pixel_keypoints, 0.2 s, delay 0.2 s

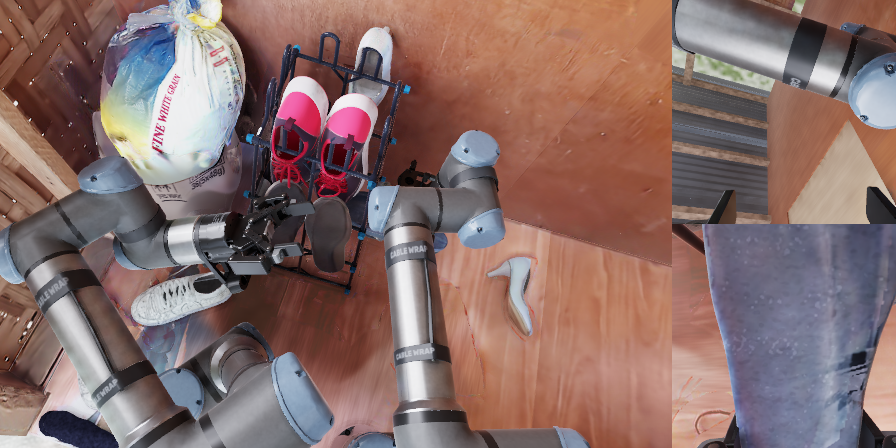R 189 27 1050, -17 50 85, 32 -79 53, 71. L -40 4 673, 95 -12 -30, 14 -68 72, 87. Camera 1227, 11 -41 -91

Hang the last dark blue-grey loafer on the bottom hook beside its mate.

R590471499566522513572495491 L401518500479468502465546497
